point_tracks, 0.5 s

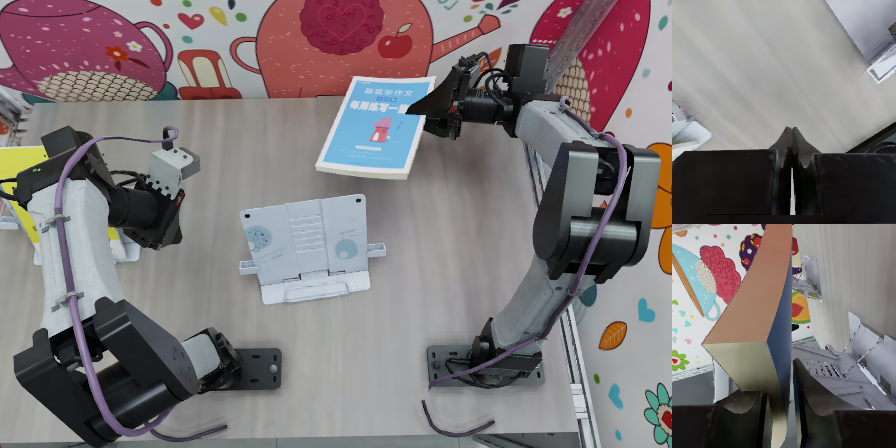R 128 -192 741, -94 -17 30, 16 54 83, 14. L -270 19 716, 34 8 94, 82 46 -34, 0. Camera 810, -1 -35 -94
0: (480.8, 121.2, 0.706)
1: (409.2, 106.8, 0.727)
2: (409.5, 121.4, 0.755)
10: (117.7, 230.5, 0.603)
11: (180.4, 238.0, 0.712)
12: (172.2, 232.4, 0.719)

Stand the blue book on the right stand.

0: (458.7, 136.9, 0.670)
1: (382.8, 127.3, 0.675)
2: (382.6, 133.9, 0.694)
